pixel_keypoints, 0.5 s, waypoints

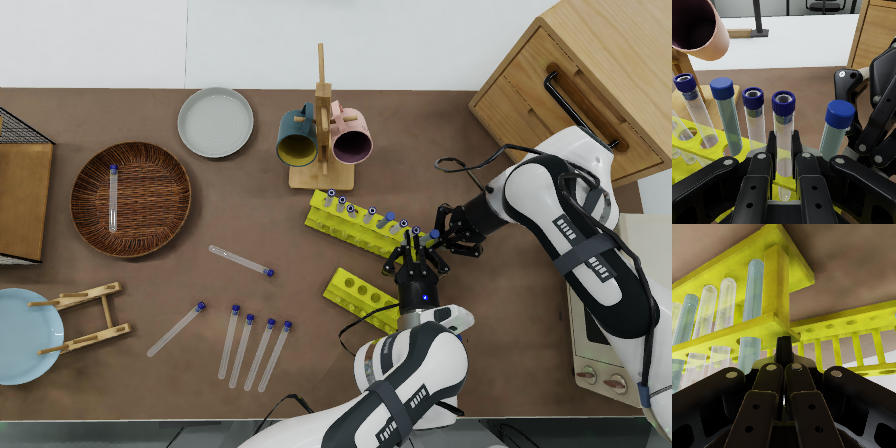R 209 49 801, -55 51 66, 59 80 -12, 0. L 156 27 775, 1 -84 54, 100 3 4, 14. Camera 897, 2 -16 -99

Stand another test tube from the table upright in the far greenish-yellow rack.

R639494516593531515597540516 L580599509579519509570520510
